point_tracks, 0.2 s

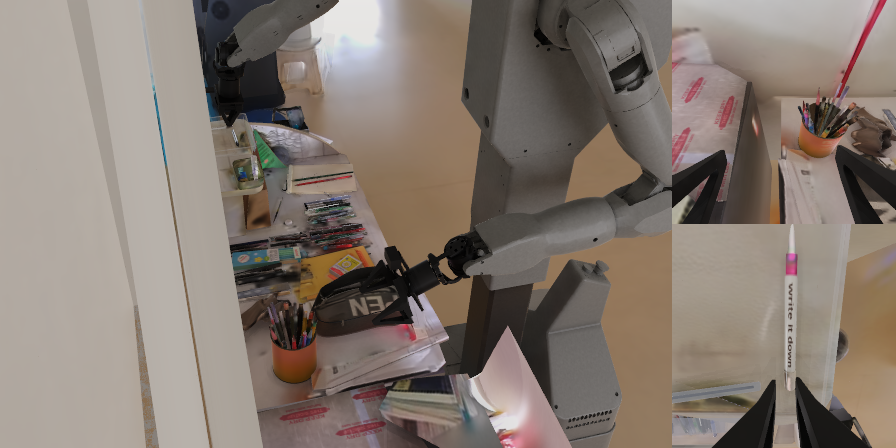R -302 -290 2351, -10 78 62, -25 -62 74, 16. L 72 164 1704, -88 47 11, -24 -62 74, 89. Base. Head -25 62. Camera 1469, 0 -77 -64
0: (229.5, 83.1, 2.276)
1: (229.4, 124.2, 2.337)
2: (227.5, 117.3, 2.364)
10: (423.7, 277.0, 1.691)
11: (364.3, 286.2, 1.744)
12: (379.0, 323.3, 1.663)
base: (0.000, 0.000, 0.000)
head: (-0.431, 1.078)

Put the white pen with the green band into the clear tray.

0: (232.3, 76.7, 2.257)
1: (231.3, 117.9, 2.320)
2: (229.6, 112.0, 2.343)
10: (423.7, 277.0, 1.691)
11: (364.3, 286.2, 1.744)
12: (378.9, 323.2, 1.663)
head: (-0.431, 1.076)
